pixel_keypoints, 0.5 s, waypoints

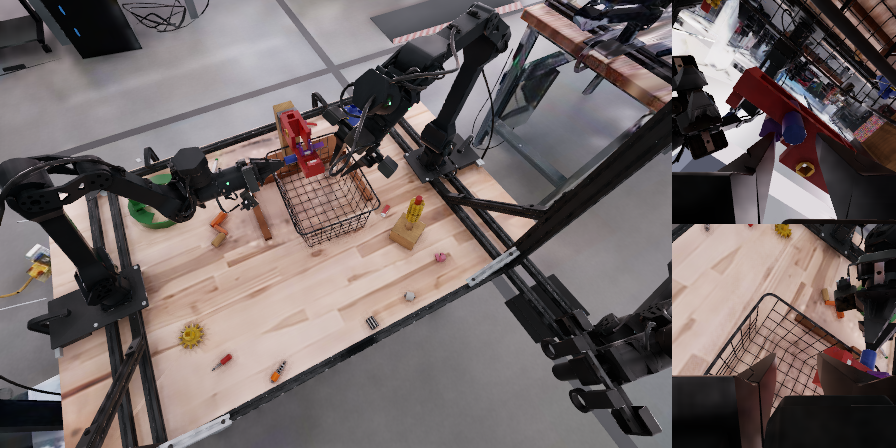R 7 -122 679, -60 60 53, -73 -68 -4, 28. L -139 -145 757, 90 -37 22, -34 -30 89, 29. Camera 774, 1 -50 -87

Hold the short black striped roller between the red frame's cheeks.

R530480495524549509499546488 L393435500440408496444412504
